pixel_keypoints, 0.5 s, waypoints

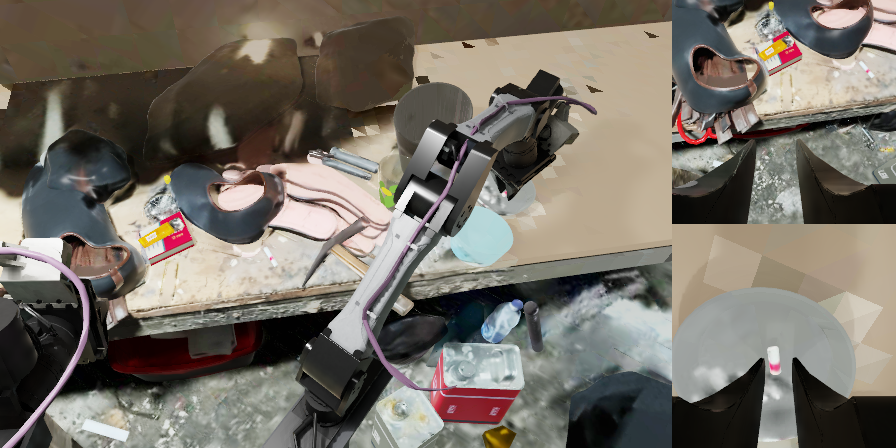R 335 -66 1100, 34 40 85, 52 67 -52, 20. L -303 98 697, -2 -55 83, 100 -1 2, 30. Camera 854, 1 -61 -80

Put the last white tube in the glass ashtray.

R620403342606434369637454369 L216733500277618500233619500
